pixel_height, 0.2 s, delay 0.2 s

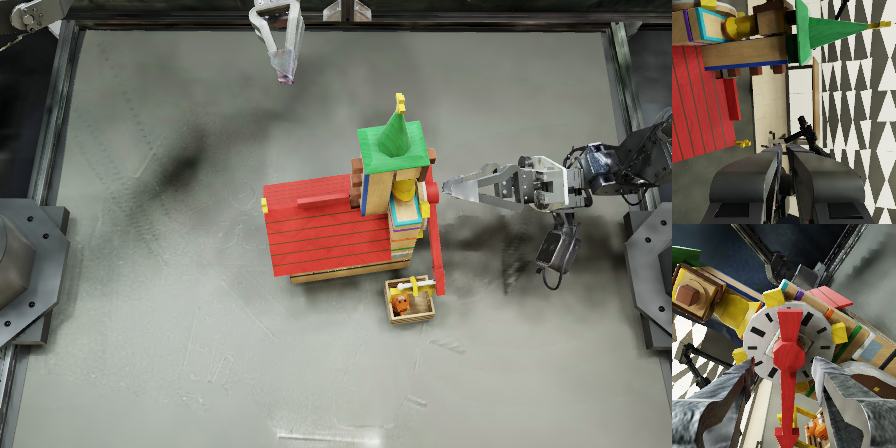R 144 708 339, -99 0 -15, -8 87 48, 41. L -53 585 418, 23 26 -94, -4 -96 -28, 2. Camera 839, 0 92 38, 100 0 0

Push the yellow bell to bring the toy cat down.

R473179156499500500501 L286073255500500500501
